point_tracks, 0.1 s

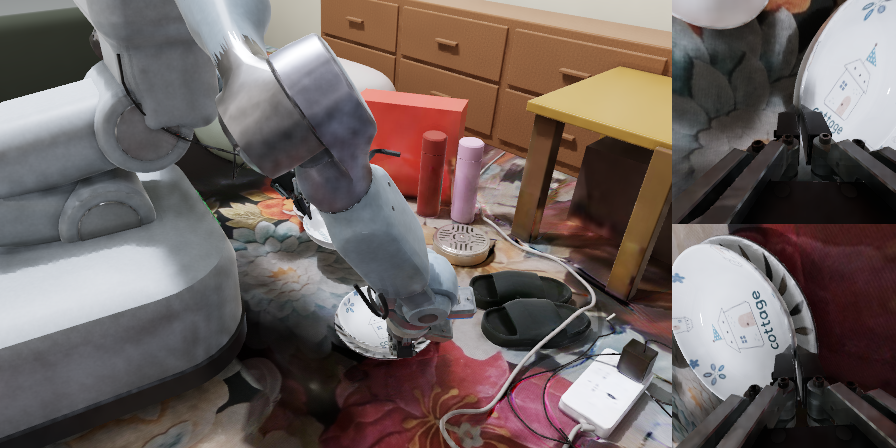R 103 228 992, -6 49 87, 6 87 -49, 4. L -65 -18 1278, 44 84 31, 80 -20 -57, 4. Camera 758, 0 -85 -53
0: (402.9, 326.8, 0.888)
1: (391.3, 342.0, 0.998)
2: (392.7, 354.6, 0.986)
10: (284.9, 171.8, 1.240)
11: (312.6, 215.1, 1.271)
12: (304.7, 217.3, 1.285)

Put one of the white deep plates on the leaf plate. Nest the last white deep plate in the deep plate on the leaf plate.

0: (402.9, 326.8, 0.888)
1: (391.4, 342.9, 0.997)
2: (392.6, 353.7, 0.987)
10: (285.1, 172.1, 1.239)
11: (312.2, 215.7, 1.270)
12: (305.7, 217.5, 1.282)
